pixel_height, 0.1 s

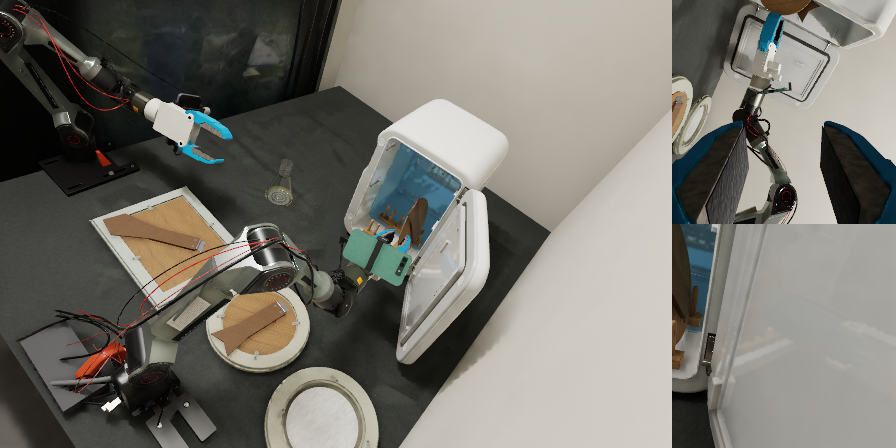R 366 712 704, 62 14 77, 77 -26 -58, 30. L -118 636 824, 89 1 -45, 19 -91 38, 49. Camera 863, 19 69 70, 96 -27 0

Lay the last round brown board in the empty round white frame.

R400238147499501501501 L221148228500500500501
